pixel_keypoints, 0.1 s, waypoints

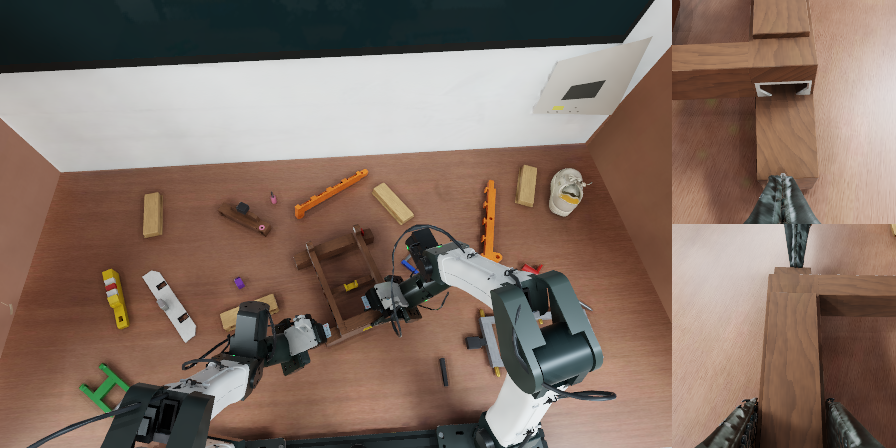R 83 204 799, -72 56 41, -37 -81 45, 28. L -39 257 800, 75 4 67, 34 83 -43, 0. Camera 865, -1 -48 -88

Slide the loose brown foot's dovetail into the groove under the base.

R580596500538641508534629492 L441687507487679512484666512
